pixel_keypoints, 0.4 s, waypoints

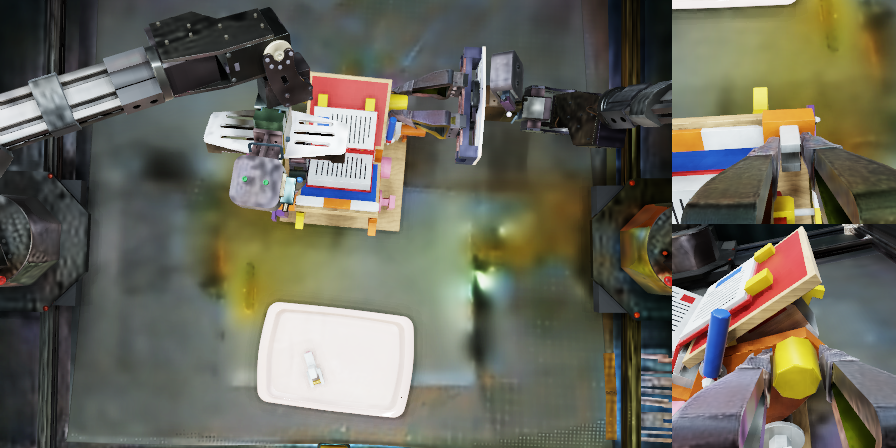R 83 -160 741, -100 -8 3, 8 -98 18, 23. L -63 -42 682, -3 59 80, -99 -10 3, 10. Camera 846, -1 -4 -100

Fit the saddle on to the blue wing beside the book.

R654330500562331503563309497 L450337502446447500462448501
